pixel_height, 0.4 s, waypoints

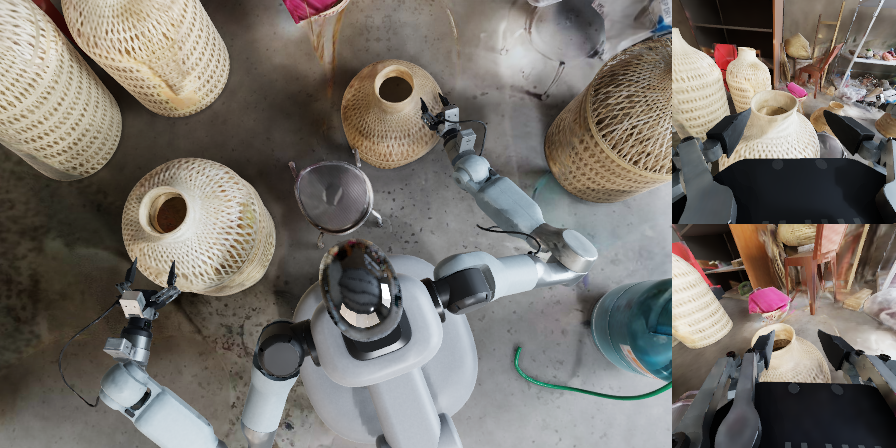R 184 1575 653, -33 30 89, 94 16 29, 57. L -524 1252 125, 7 27 96, 100 -3 -7, 92. Camera 1963, -7 98 16, 100 7 0

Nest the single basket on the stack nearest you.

R411078288468498487501
